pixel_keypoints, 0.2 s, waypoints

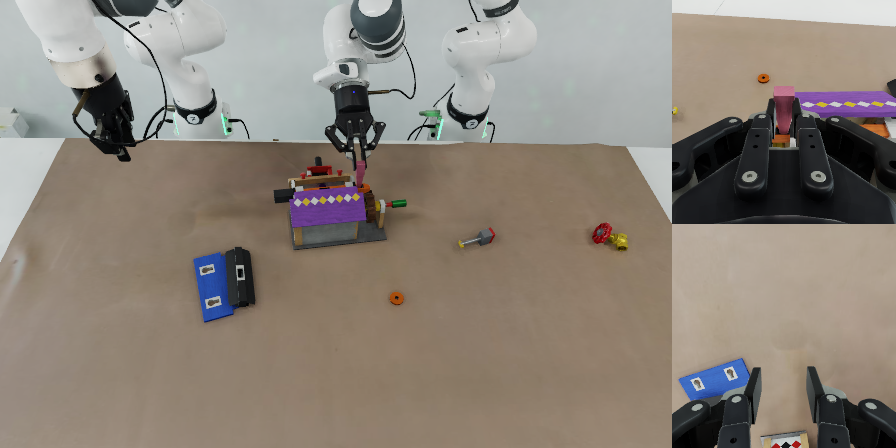R -406 -146 846, -3 60 80, 1 -80 60, 39. L 50 -129 934, 12 99 -11, -99 10 -11, 18. Camera 853, 3 -60 -80

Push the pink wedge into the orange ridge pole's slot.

R268312500288402502297375498 L518336509520416511528414509
